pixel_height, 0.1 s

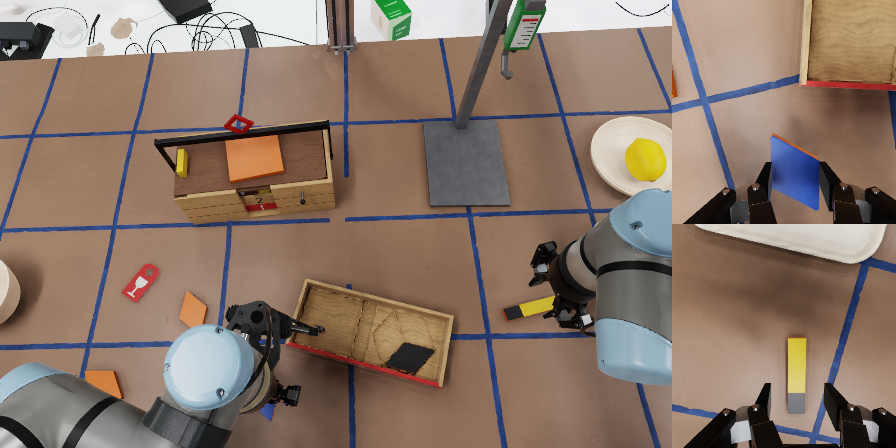R 319 739 191, 0 100 -1, 24 -1 -97, 52. L -149 726 44, -2 100 -2, 98 2 -21, 46. Camera 798, -4 91 42, 100 5 0

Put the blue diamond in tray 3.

R543299059500500500499 L278384073500495501460
